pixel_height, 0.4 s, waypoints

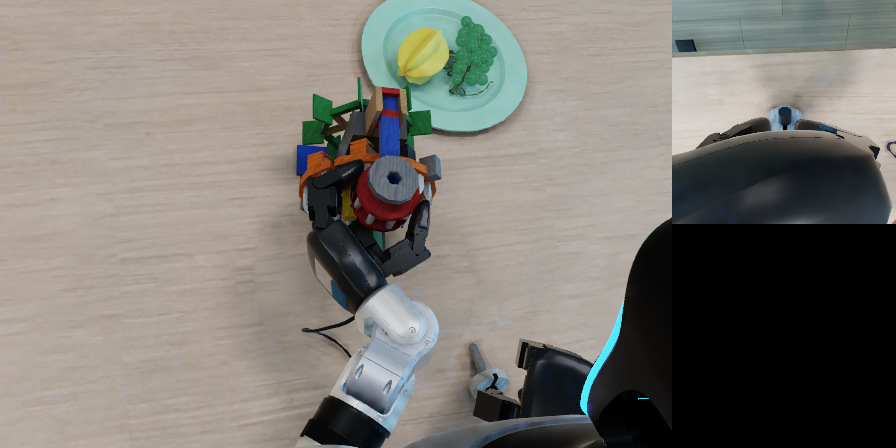R 316 665 126, -3 99 15, -99 -1 -16, 20, tips -33 71 132, -34 97 125, -59 42 53. L 156 551 301, 50 -25 83, -85 3 52, 62, tips 29 48 120, 30 118 123, 54 44 49. Camera 728, 17 89 42, 98 -19 0

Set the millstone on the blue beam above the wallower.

R495397029500500500506t500501500i500499500 L387188178500500500456t500500500
